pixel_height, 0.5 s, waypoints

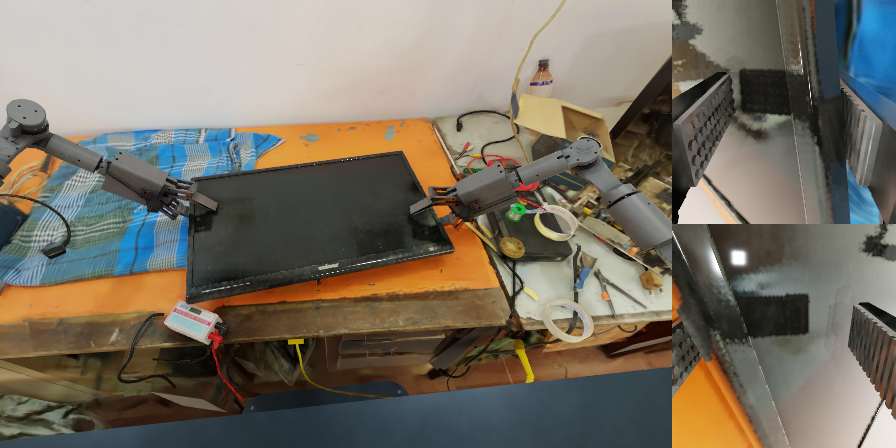R 205 589 465, -77 64 2, -64 -77 4, 69. L -297 573 471, 76 66 0, -66 76 0, 48. Base. Head -6 53. Camera 634, 1 80 60, 100 -1 0

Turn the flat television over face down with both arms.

R418219043500500500502 L206211062500500500490 B500500500 E500499
